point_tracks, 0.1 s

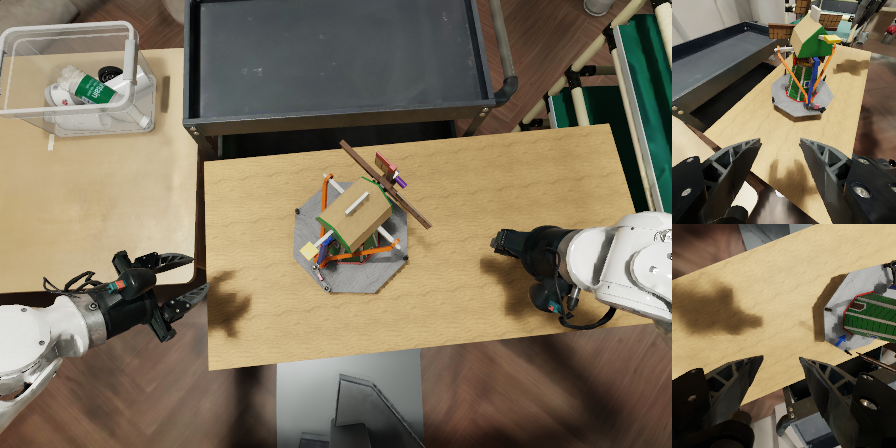R 297 35 654, -11 -2 99, -95 -31 -11, 44. L -232 83 635, 57 -24 78, 59 79 -19, 45. Camera 861, 0 -24 -97
0: (561.5, 251.3, 0.535)
1: (529.5, 250.8, 0.657)
2: (495.4, 239.3, 0.650)
10: (119.4, 304.3, 0.541)
11: (204.0, 291.3, 0.629)
12: (183.5, 259.2, 0.641)

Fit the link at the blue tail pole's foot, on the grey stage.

0: (567.4, 248.4, 0.532)
1: (534.4, 249.3, 0.654)
2: (499.7, 237.0, 0.647)
10: (119.4, 304.5, 0.541)
11: (204.1, 291.6, 0.629)
12: (183.4, 259.1, 0.642)
